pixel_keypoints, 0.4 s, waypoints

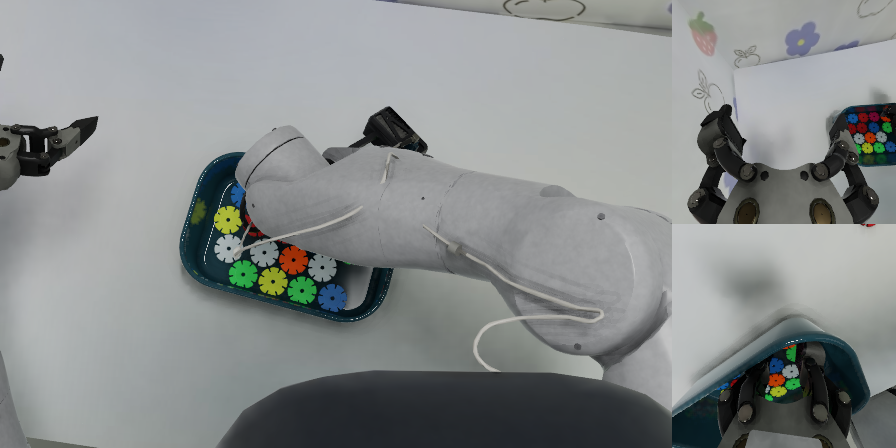R 27 -5 1018, 26 10 96, 66 71 -26, 31. L -304 -126 842, 25 -65 71, 95 31 -4, 121. Camera 1020, 0 -19 -98

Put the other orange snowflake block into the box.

R496478500506467501539522499
